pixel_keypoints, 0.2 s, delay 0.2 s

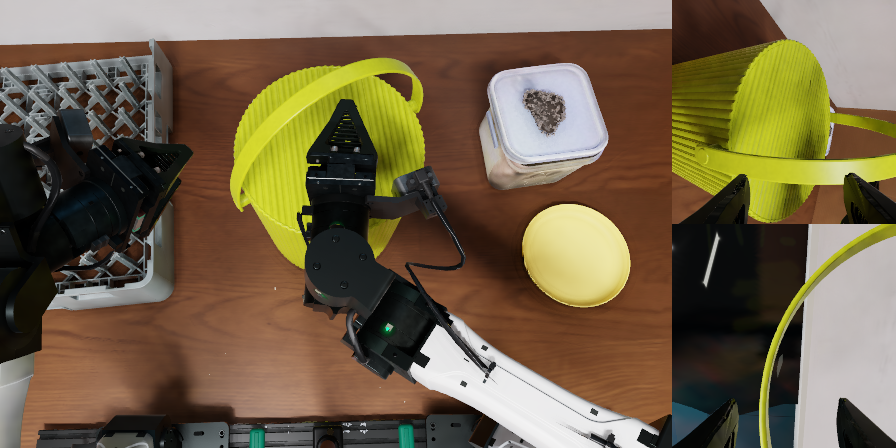R 10 -106 543, 6 -96 28, 3 29 96, 45. L -173 -61 553, 52 -47 71, 47 -54 -70, 45. Camera 885, 0 -32 -95

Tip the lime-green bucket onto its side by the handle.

R473470499487286500490331493 L214431514340366498320411508
